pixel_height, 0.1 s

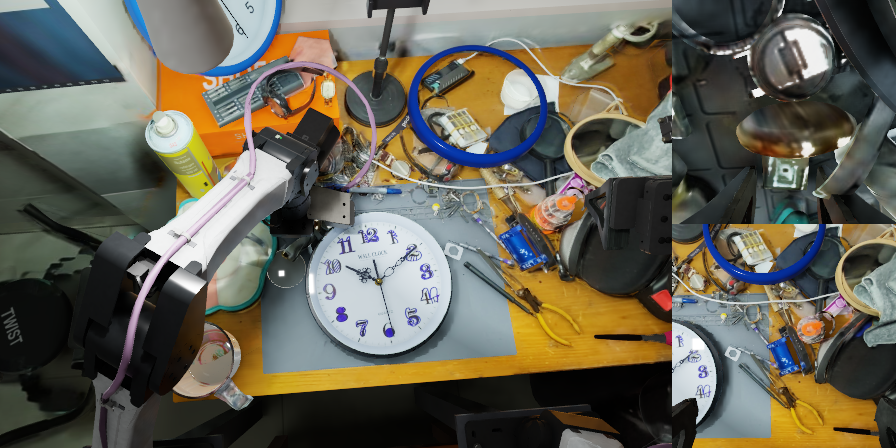R 319 449 156, -4 88 48, 100 1 7, 90. L -68 746 223, -2 100 -1, 0 -1 -100, 30. Camera 760, 0 96 28, 100 0 0

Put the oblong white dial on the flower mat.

R639199311 L297219010501500499501
